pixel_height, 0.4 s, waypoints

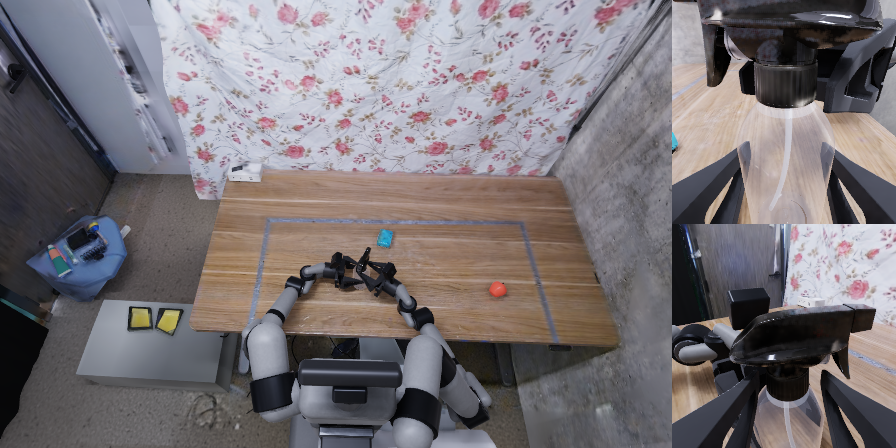R 94 1170 590, -80 0 60, 60 0 80, 48. L 89 1223 593, 99 0 -14, -14 1 -99, 55. Camera 1298, 0 83 55, 100 0 0

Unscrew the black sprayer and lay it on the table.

R364268129500499500452 L362275074500500500459
